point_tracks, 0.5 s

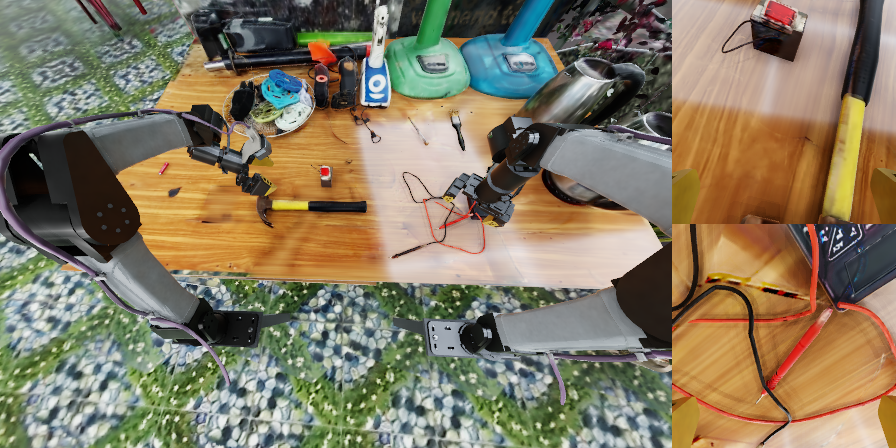R 356 -40 544, 7 37 93, 78 57 -28, 93. L -189 -143 587, 74 18 65, 24 83 -50, 89. Camera 572, -2 -39 -92
0: (498.3, 184.6, 0.432)
1: (448.7, 197.9, 0.560)
2: (488.9, 220.7, 0.528)
10: (226.0, 158.6, 0.509)
11: (272.8, 188.6, 0.560)
12: (269.6, 161.9, 0.614)

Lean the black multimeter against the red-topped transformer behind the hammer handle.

0: (530.4, 160.4, 0.461)
1: (473.5, 188.3, 0.575)
2: (515.0, 190.9, 0.568)
10: (185.4, 182.0, 0.539)
11: (238.3, 191.0, 0.569)
12: (230.8, 162.8, 0.610)
